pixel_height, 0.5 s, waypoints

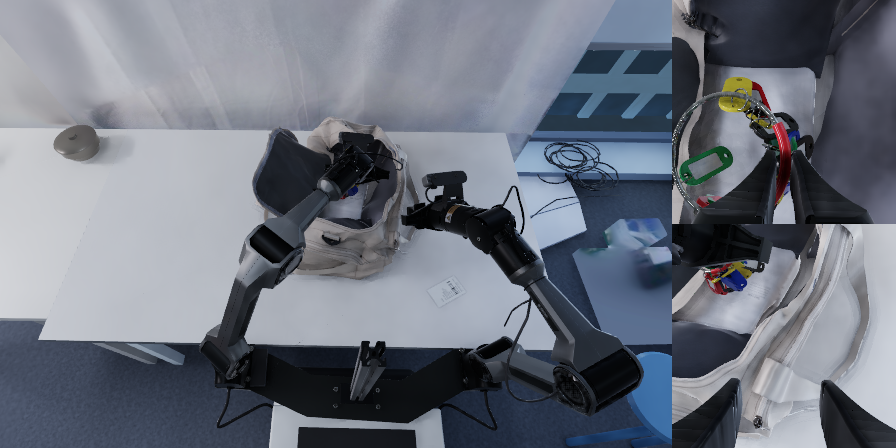R 187 687 438, -31 73 61, 95 18 27, 43. L 52 779 612, 6 85 53, 99 1 -14, 8. Camera 945, -1 86 51, 100 1 0

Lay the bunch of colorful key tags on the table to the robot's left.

R421210258500500500499 L357172180501501500492
